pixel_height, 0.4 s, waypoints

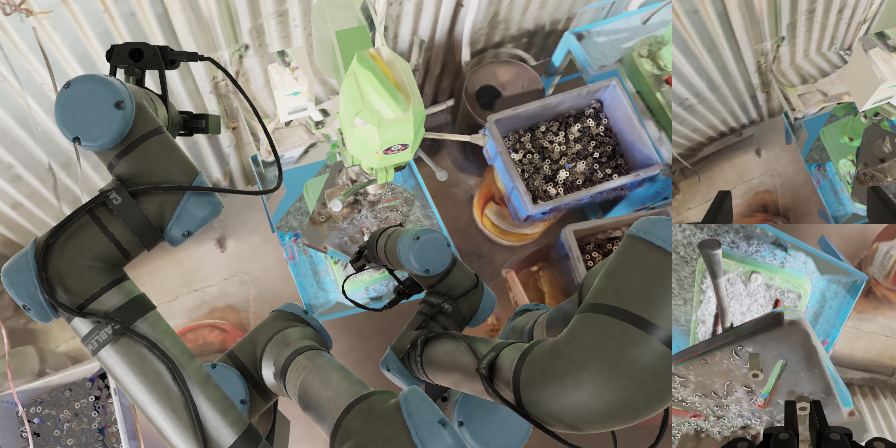R 47 1170 424, -26 91 33, -78 0 -62, 11. L -247 786 480, 1 87 50, 100 0 -3, 87. Camera 1226, -1 93 38, 100 1 0

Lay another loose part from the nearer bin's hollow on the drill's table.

R363248031500500500489
